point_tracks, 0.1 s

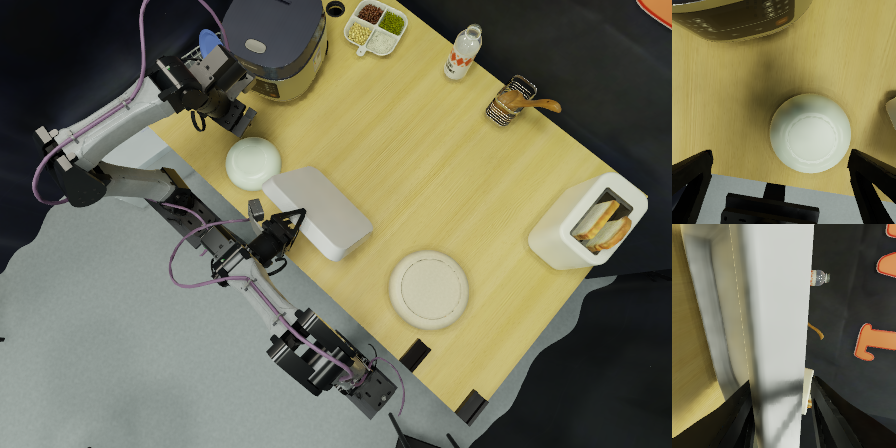R -82 -15 912, 66 -62 43, 21 -40 -89, 36. L -242 -262 946, 12 -8 99, 82 57 -5, 90. Camera 1072, 0 -21 -98
0: (260.4, 251.8, 0.860)
1: (298.0, 222.6, 0.937)
2: (301.2, 212.3, 0.888)
10: (211.2, 101.3, 0.827)
11: (251.9, 125.6, 0.943)
12: (214.4, 99.5, 0.949)

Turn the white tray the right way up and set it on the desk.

0: (265.2, 242.2, 0.841)
1: (302.3, 209.9, 0.911)
2: (305.5, 201.5, 0.868)
10: (210.8, 98.5, 0.828)
11: (250.3, 122.2, 0.946)
12: (213.0, 94.7, 0.948)
